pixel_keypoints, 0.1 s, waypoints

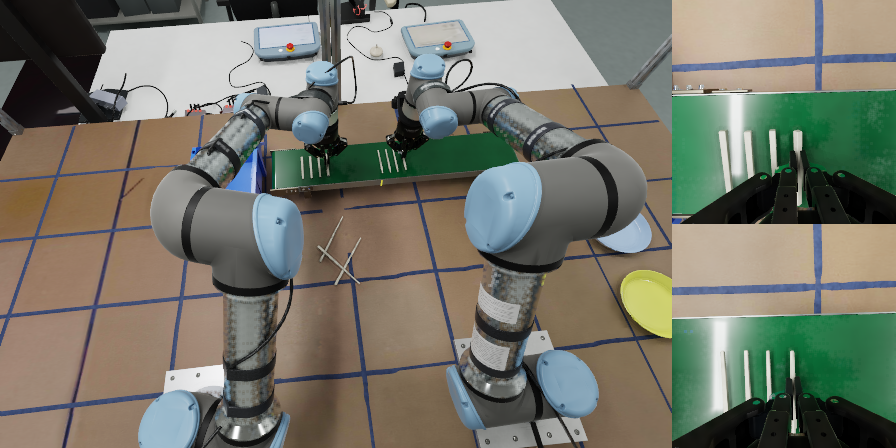R 214 -222 1074, 2 46 89, 100 -9 3, 5. L -29 -202 1069, 2 47 88, 100 -9 3, 7. Camera 946, -2 -46 -89

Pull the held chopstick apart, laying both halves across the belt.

R573356500561397500573396500 L489365500497404500485406500
